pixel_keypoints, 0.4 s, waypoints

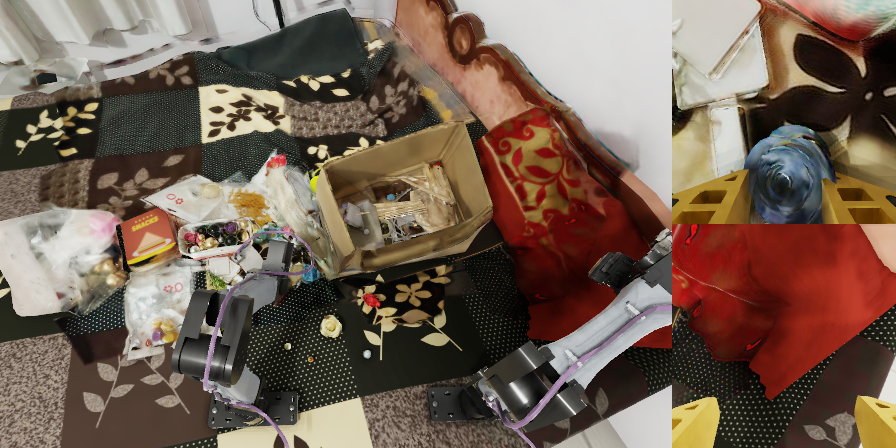R 551 117 735, 37 12 92, 72 59 -37, 69. L -217 145 1035, -45 4 89, 69 -61 38, 30. Camera 951, -2 -53 -85

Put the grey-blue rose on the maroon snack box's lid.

R810594500 L439586452426576450420584460
